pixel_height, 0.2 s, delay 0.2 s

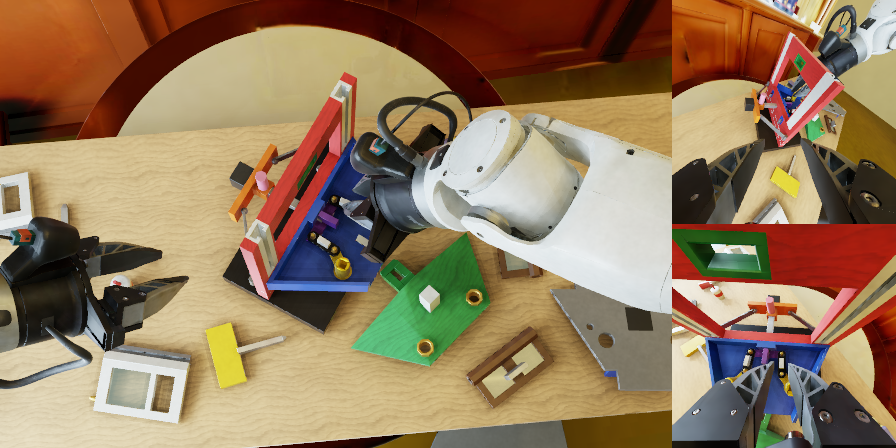R 27 884 294, -50 84 21, 43 3 90, 18. L -170 835 205, 76 55 35, 61 -41 -68, 43. Camera 1064, 0 96 29, 100 0 0

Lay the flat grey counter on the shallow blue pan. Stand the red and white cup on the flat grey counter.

R442256181512529507541 L145249243463481546500
